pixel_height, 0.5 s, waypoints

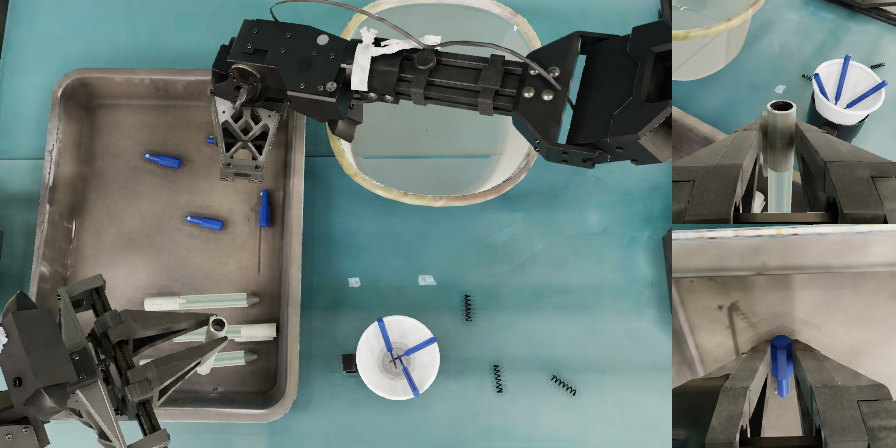R -112 797 319, -18 98 0, -2 0 -100, 11. L -108 630 73, 85 34 40, 46 -11 -88, 17. Camera 812, 0 97 26, 100 0 0

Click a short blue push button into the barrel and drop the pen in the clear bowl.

R237133044499500499489 L211333182500500500483
